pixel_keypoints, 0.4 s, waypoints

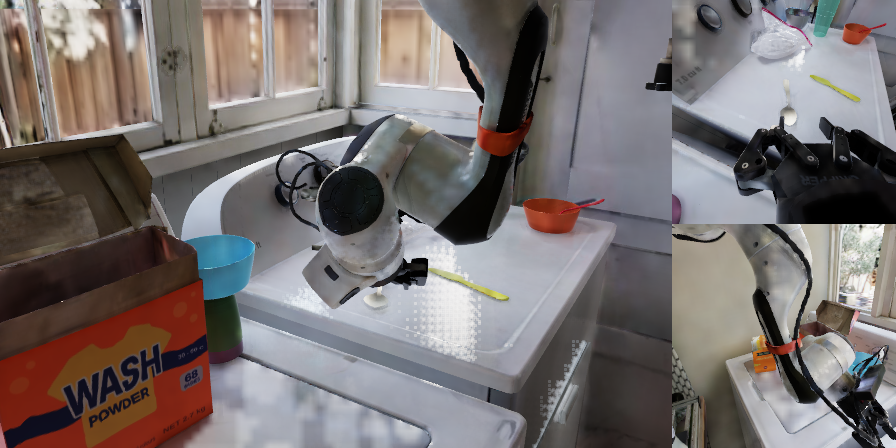R 74 88 909, 17 33 93, 98 4 -20, 62. Camera 462, 0 -94 -34

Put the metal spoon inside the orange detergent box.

R534579573512605562565610567
